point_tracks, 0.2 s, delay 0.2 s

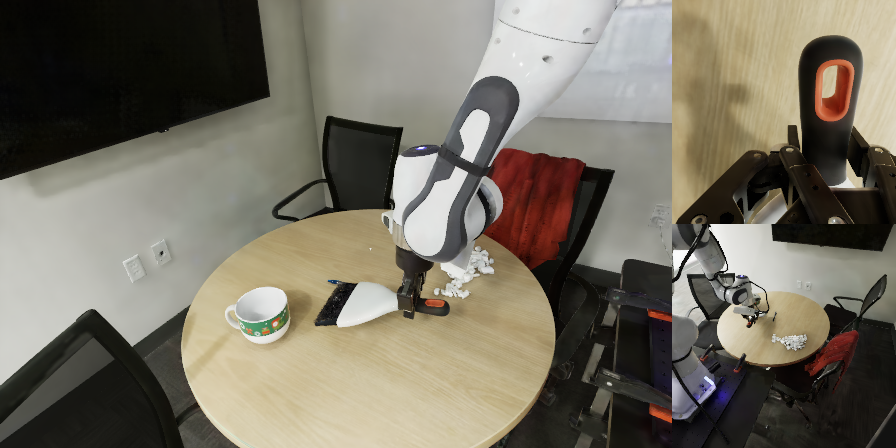R 161 174 780, 7 86 51, -44 48 -76, 39. Camera 640, -10 -87 -49
0: (414.6, 260.5, 0.719)
1: (416.2, 297.7, 0.803)
2: (408.1, 316.0, 0.758)

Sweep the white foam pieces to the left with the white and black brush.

0: (409.9, 233.5, 0.667)
1: (423.6, 286.1, 0.718)
2: (418.6, 291.9, 0.704)
